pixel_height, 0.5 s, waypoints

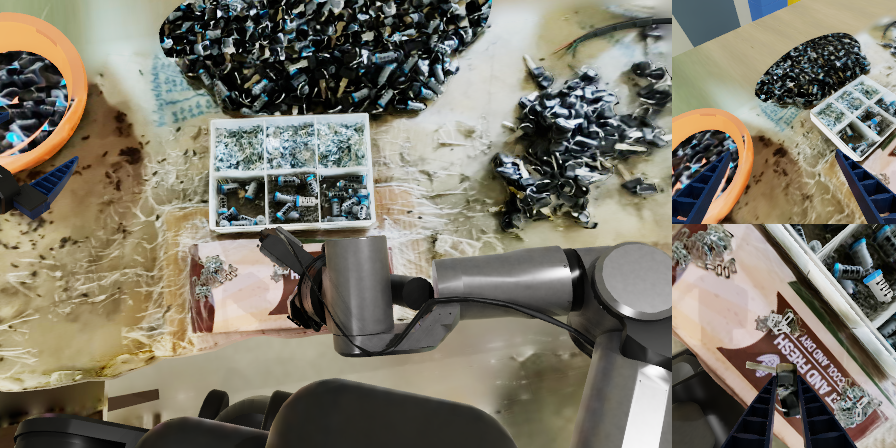R -28 908 103, -22 96 16, 59 0 81, 19. L -363 701 252, 42 61 67, 84 1 -54, 101. Camera 942, 0 98 21, 100 0 0

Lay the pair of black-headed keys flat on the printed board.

R317287017500500500481
